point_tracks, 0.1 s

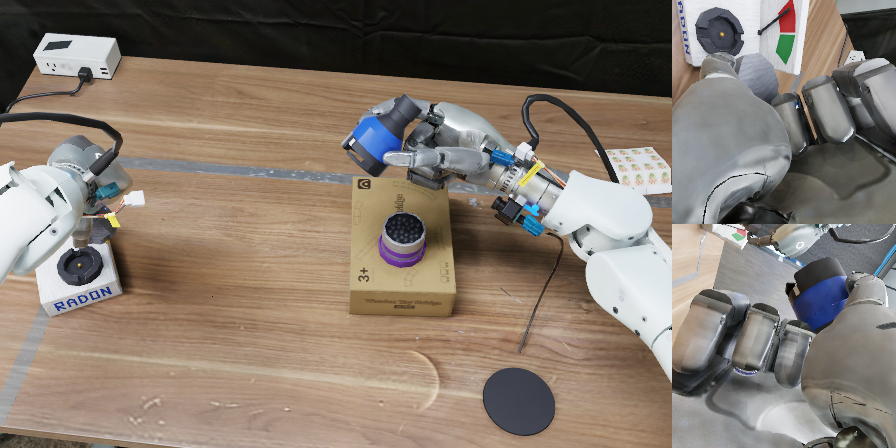R 51 -89 776, -92 26 -30, 39 63 -67, 54, tips -47 -135 234, -45 -201 235, -13 -144 130, 6 -146 130, 25 -150 123. L -323 -4 882, -54 39 75, 19 -80 56, 48, tips -40 136 237, -41 193 237, -12 143 138, 9 144 134, 28 149 125. Camera 849, 0 -60 -80
0: (471.5, 123.8, 0.812)
1: (367.3, 128.8, 0.801)
2: (395.8, 164.9, 0.751)
3: (-0.047, -0.135, 0.234)
4: (-0.045, -0.201, 0.235)
5: (-0.013, -0.144, 0.130)
6: (0.006, -0.146, 0.130)
7: (0.025, -0.150, 0.123)
10: (114.3, 180.5, 0.792)
11: (97.1, 200.5, 0.901)
12: (76.2, 242.6, 0.863)
13: (-0.040, 0.136, 0.237)
14: (-0.041, 0.193, 0.237)
15: (-0.012, 0.143, 0.138)
16: (0.009, 0.144, 0.134)
17: (0.028, 0.149, 0.125)

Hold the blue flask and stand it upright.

0: (471.5, 124.0, 0.812)
1: (375.1, 138.8, 0.787)
2: (387.2, 154.2, 0.766)
3: (-0.047, -0.134, 0.234)
4: (-0.045, -0.200, 0.235)
10: (113.3, 209.4, 0.815)
11: (73.2, 225.9, 0.901)
12: (65.7, 237.9, 0.890)
13: (-0.040, 0.135, 0.237)
14: (-0.040, 0.193, 0.237)
